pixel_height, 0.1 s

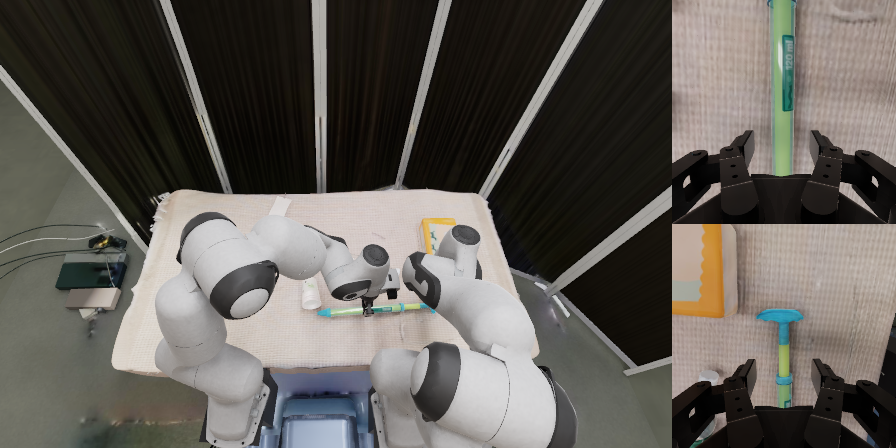R 329 1035 461, 0 100 0, 9 0 -100, 50. L 118 1115 443, 0 100 0, 8 0 -100, 50. Camera 1191, 2 82 57, 100 -2 0

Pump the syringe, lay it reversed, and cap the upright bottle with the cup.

R433289156500500500499 L365304074500500500501
